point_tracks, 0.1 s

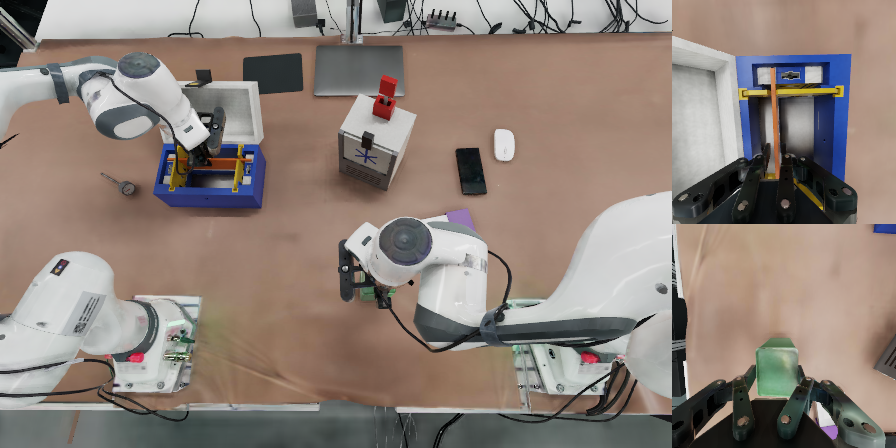R 100 133 786, 2 31 95, -4 -95 31, 65. L -368 -184 950, 1 32 95, -3 95 -32, 18. Camera 933, -2 -31 -95
0: (384.3, 271.1, 0.672)
1: (379.8, 298.4, 0.773)
2: (377.0, 262.5, 0.799)
10: (189.1, 135.8, 0.836)
11: (206.1, 165.6, 0.944)
12: (208.1, 153.8, 0.956)

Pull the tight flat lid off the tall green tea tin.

0: (384.5, 270.6, 0.671)
1: (379.2, 289.2, 0.778)
2: (377.8, 270.6, 0.792)
10: (189.1, 135.7, 0.836)
11: (206.1, 165.6, 0.944)
12: (208.2, 153.7, 0.956)
